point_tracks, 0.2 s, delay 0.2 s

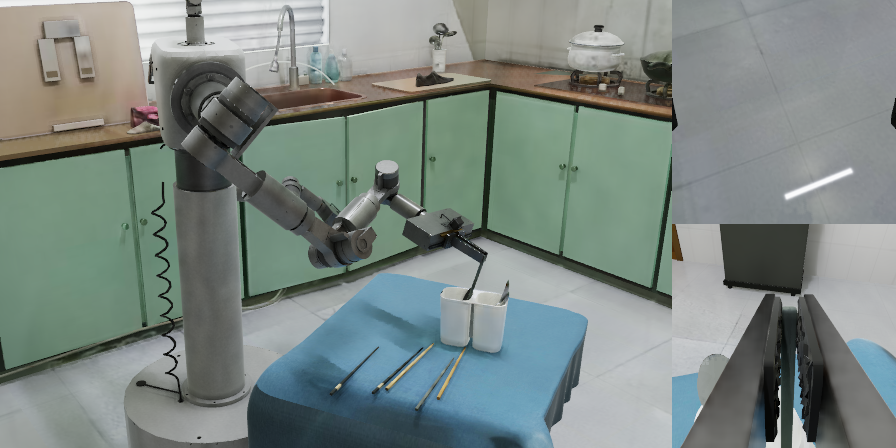R 337 73 1824, 66 47 -59, -72 18 -67, 6. L 76 43 2649, 71 54 45, 29 36 -89, 94. Base. Camera 930, 0 -94 -34
0: (442.1, 231.0, 1.895)
1: (483.2, 254.3, 1.833)
2: (476.6, 256.5, 1.816)
10: (333.3, 217.5, 2.594)
11: (363.9, 243.0, 2.599)
12: (353.2, 230.4, 2.699)
base: (0.000, 0.000, 0.000)

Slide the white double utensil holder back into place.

0: (441.8, 232.4, 1.896)
1: (484.7, 255.0, 1.839)
2: (474.5, 258.5, 1.812)
10: (333.3, 217.6, 2.594)
11: (363.9, 243.1, 2.598)
12: (353.2, 230.5, 2.699)
